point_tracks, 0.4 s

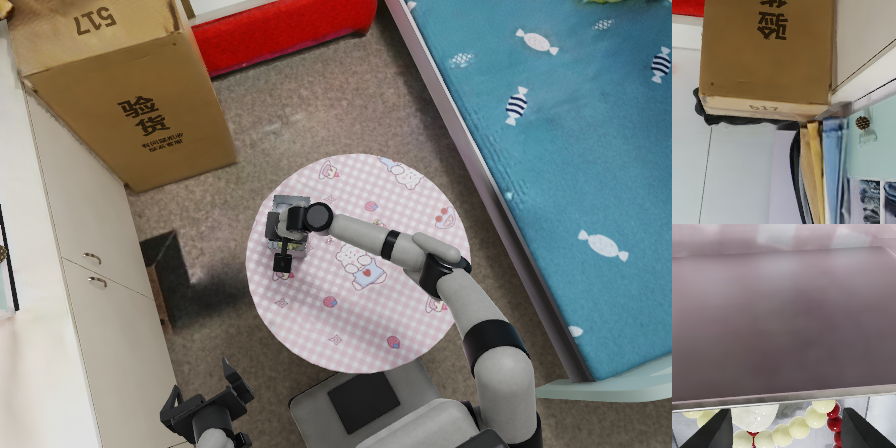R -123 24 1305, -8 19 98, -99 -12 -6, 39. L -230 263 874, -37 -47 80, -87 49 -11, 89. Camera 1291, 0 -30 -95
0: (287.2, 224.6, 1.188)
1: (299.3, 234.7, 1.307)
2: (276.4, 231.9, 1.303)
10: (214.4, 433.7, 0.778)
11: (173.2, 394.3, 0.868)
12: (230.3, 361.2, 0.881)

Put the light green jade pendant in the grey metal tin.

0: (286.9, 224.7, 1.189)
1: (297.9, 234.7, 1.308)
2: (275.6, 232.0, 1.304)
